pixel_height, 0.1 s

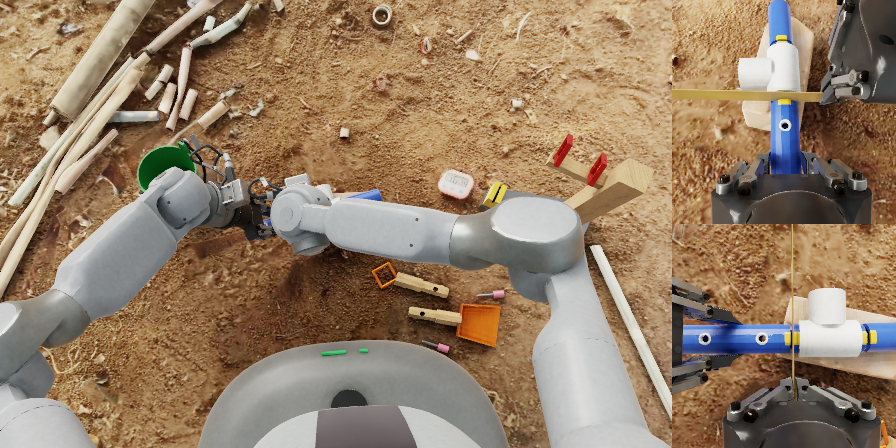R -45 1152 281, 2 99 13, 96 -6 26, 2. L -117 1161 309, 47 88 9, 25 -3 -97, 32. Camera 1255, 0 97 26, 100 0 0

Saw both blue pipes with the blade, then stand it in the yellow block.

R313234103500500500498 L280224094500500500468
